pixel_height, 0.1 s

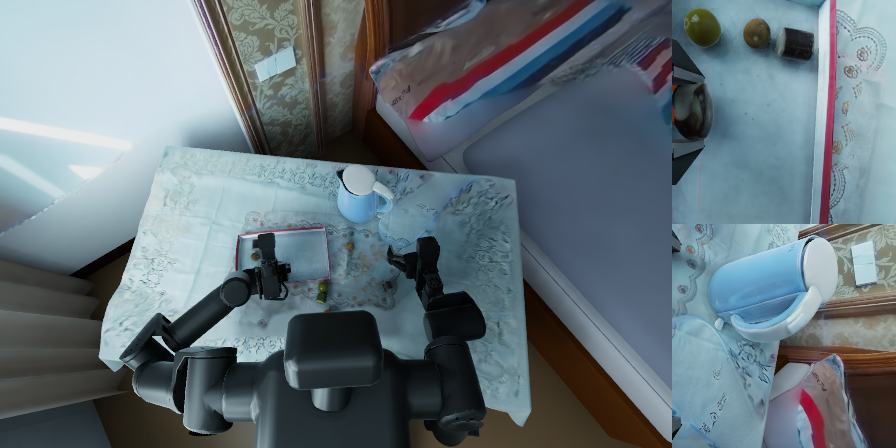R 202 999 304, -14 55 82, 99 1 17, 107. L -203 1149 263, -6 92 38, 99 0 15, 41. Camera 1219, -1 94 34, 100 1 0

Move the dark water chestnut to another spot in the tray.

L276262063501499501492
